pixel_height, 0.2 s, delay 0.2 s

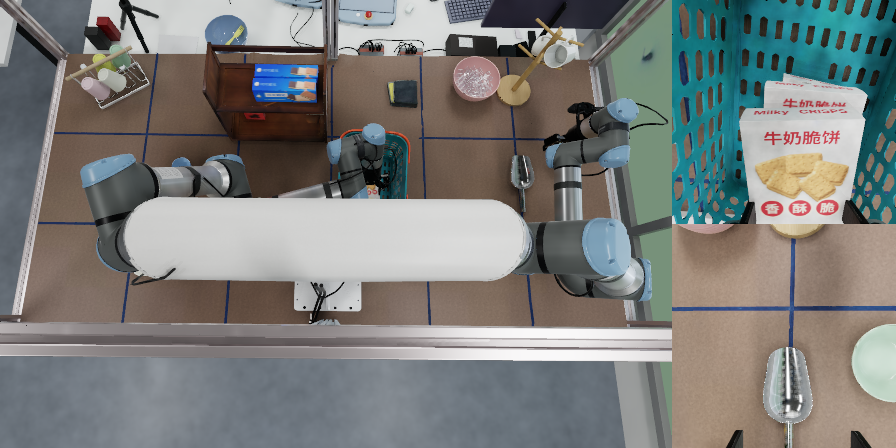R 817 1374 594, -13 99 3, 99 13 0, 87. L 139 1489 457, 2 93 -38, 100 1 7, 75. Camera 1611, 1 98 22, 100 -1 0

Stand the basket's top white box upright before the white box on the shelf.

L363178251500500500500
